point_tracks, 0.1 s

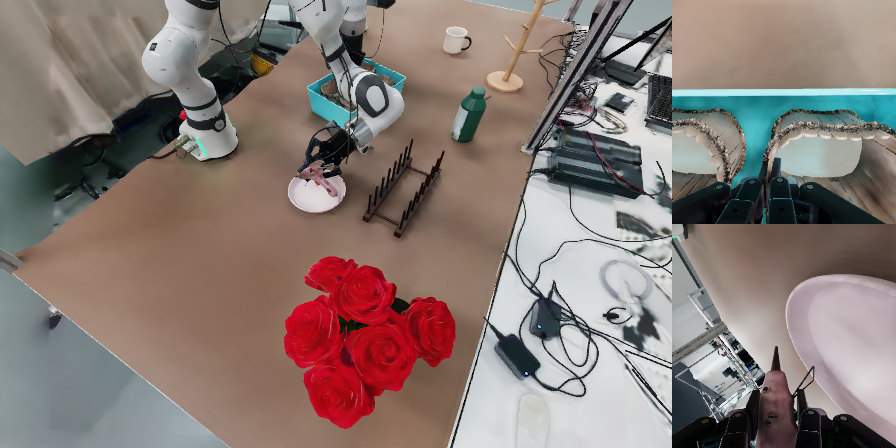R -90 -153 961, -78 62 6, 58 69 43, 33. L 63 -582 1263, 3 57 82, 71 -59 38, 4. Camera 776, -2 -58 -81
0: (337.4, 148.2, 0.954)
1: (300.9, 166.6, 0.950)
2: (311.7, 179.8, 0.972)
10: (352.3, 46.7, 1.164)
11: (353.9, 76.4, 1.267)
12: (349.8, 78.9, 1.258)

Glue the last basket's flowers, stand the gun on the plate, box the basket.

0: (338.2, 152.1, 0.964)
1: (305.5, 174.7, 0.966)
2: (309.6, 179.6, 0.975)
10: (352.3, 46.6, 1.164)
11: (353.6, 76.6, 1.267)
12: (350.1, 78.7, 1.259)
